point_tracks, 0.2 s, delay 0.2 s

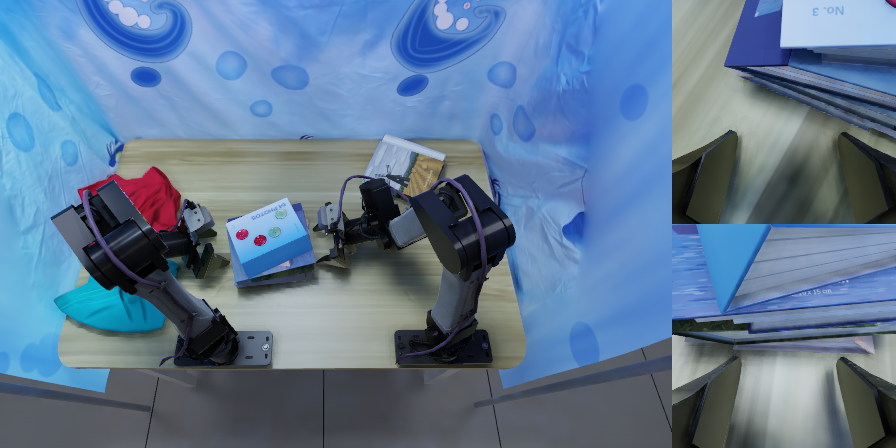R -41 50 941, -93 22 28, -11 -93 35, 78. L -278 54 937, 76 -11 65, 49 76 -44, 83. Camera 880, 0 -47 -88
0: (366.9, 234.4, 0.907)
1: (320.6, 265.0, 0.923)
2: (316.7, 225.8, 0.958)
10: (166.1, 255.1, 0.859)
11: (226.4, 264.2, 0.914)
12: (210.9, 230.2, 0.959)

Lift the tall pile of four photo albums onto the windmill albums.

0: (359.1, 235.4, 0.908)
1: (312.4, 265.6, 0.920)
2: (308.0, 226.0, 0.951)
10: (180.7, 256.8, 0.867)
11: (240.9, 263.5, 0.912)
12: (225.3, 231.3, 0.962)
